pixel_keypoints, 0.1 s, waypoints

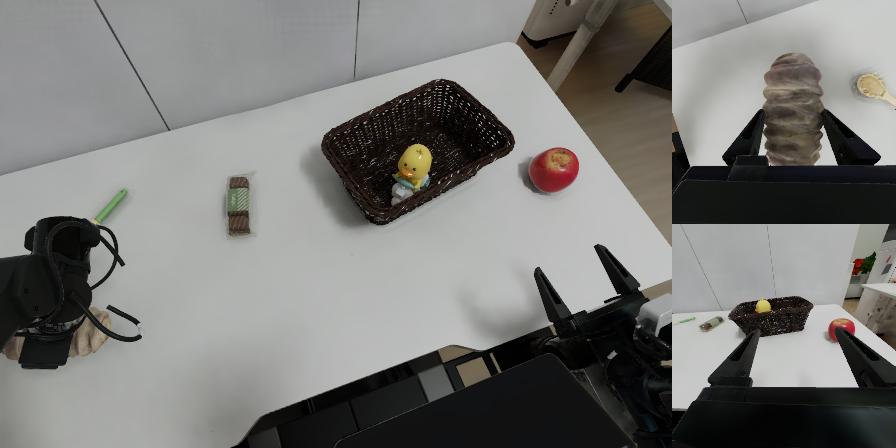R 316 54 554, -34 -88 35, 94 -29 18, 92. L -412 154 593, -57 37 73, -4 -90 43, 67. Camera 677, 0 -43 -90

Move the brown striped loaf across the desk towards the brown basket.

L280622508272617500260663530
